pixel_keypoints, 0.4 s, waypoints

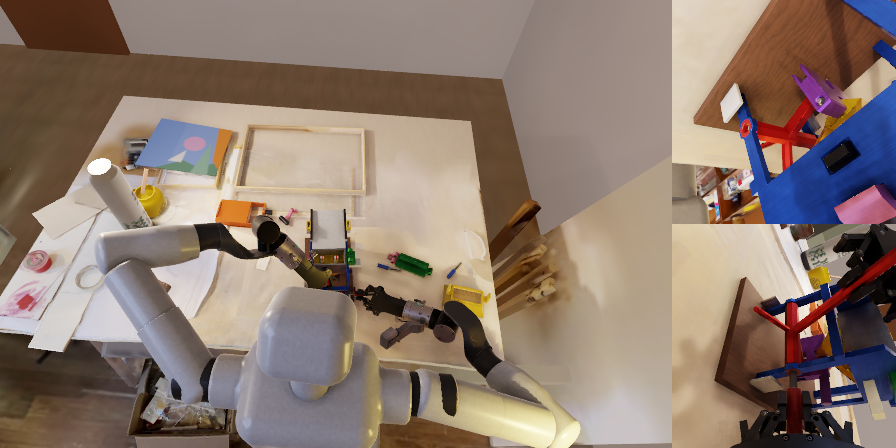R 73 208 1192, -89 -23 40, 1 -87 -49, 14. L -17 188 1105, 61 68 41, 69 -71 15, 11. Camera 1152, 3 -57 -82

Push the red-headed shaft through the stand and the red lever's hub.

R560625500521610497521602503 L466562500497600499491608501
